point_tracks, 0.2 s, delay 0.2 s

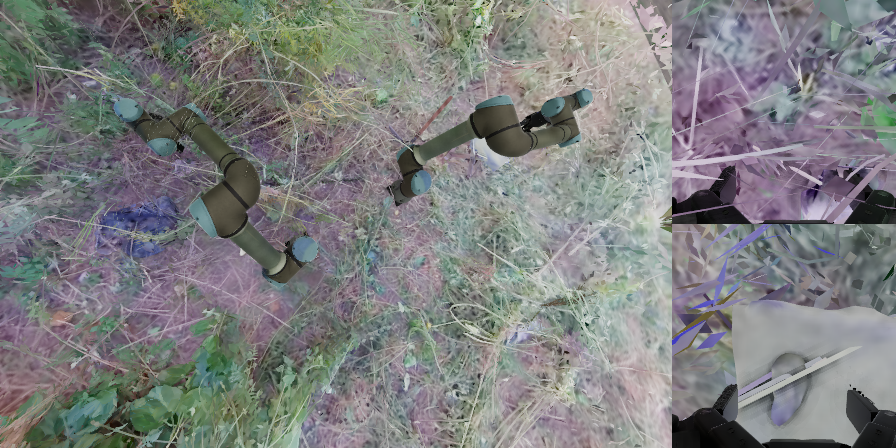R 1024 -532 1299, -24 10 96, -57 79 -23, 88. L -774 -352 1056, -24 10 97, 94 27 21, 87. Camera 1243, 24 -10 -97
0: (536.9, 120.3, 1.183)
1: (517.5, 125.2, 1.311)
2: (510.2, 138.2, 1.286)
10: (157.2, 136.7, 0.940)
11: (183.0, 152.6, 1.067)
12: (157.9, 144.8, 1.044)

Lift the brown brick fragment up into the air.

10: (158.4, 137.5, 0.947)
11: (184.5, 150.6, 1.076)
12: (158.3, 148.4, 1.049)
